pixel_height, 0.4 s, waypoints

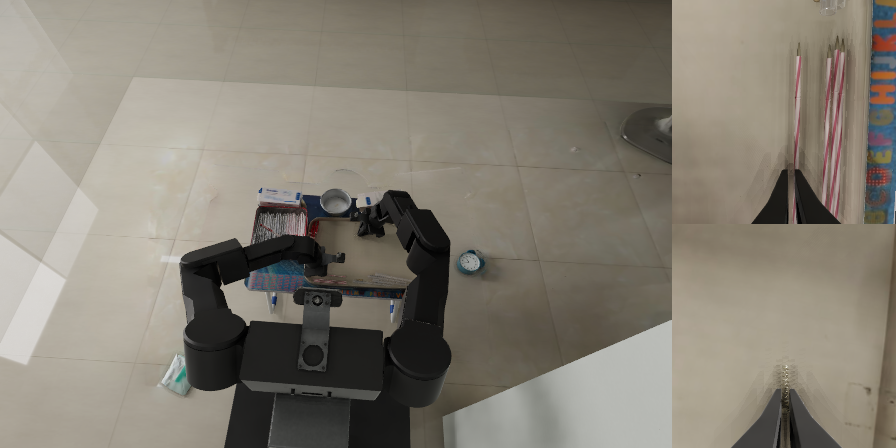R 107 1236 718, -51 86 -6, -13 0 99, 5. L -24 1234 562, 34 94 -3, -5 -1 -100, 4. Camera 1248, 1 85 52, 100 -1 0

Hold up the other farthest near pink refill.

R361234012500500500495 L324271024502501499499
